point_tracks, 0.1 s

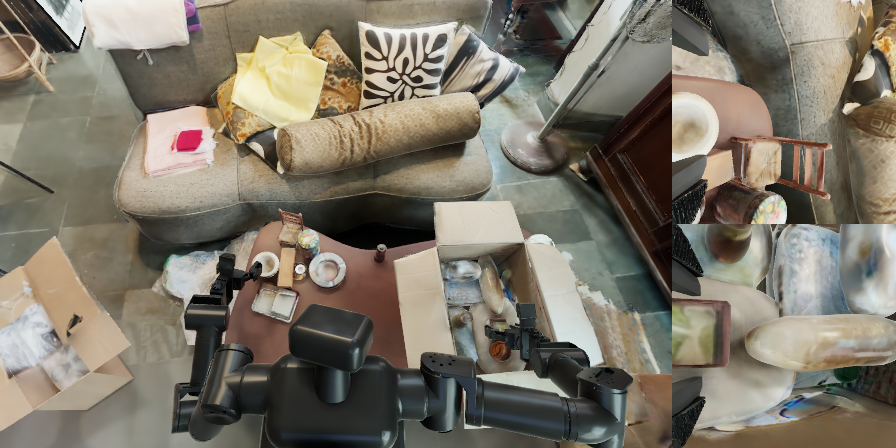R 584 365 1288, -1 -2 100, 100 -4 1, 71. L -340 130 1366, 14 -44 89, 98 18 -6, 82. Camera 1491, 0 -45 -89
0: (516.6, 337.4, 1.168)
1: (486.7, 326.8, 1.288)
2: (512.0, 325.7, 1.289)
10: (234.1, 276.3, 1.260)
11: (259.4, 260.8, 1.363)
12: (233.3, 255.9, 1.370)

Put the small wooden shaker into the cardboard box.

0: (521.2, 335.8, 1.141)
1: (490.2, 325.0, 1.260)
2: (516.1, 323.9, 1.261)
10: (234.1, 276.2, 1.260)
11: (259.4, 260.8, 1.363)
12: (233.3, 255.8, 1.370)
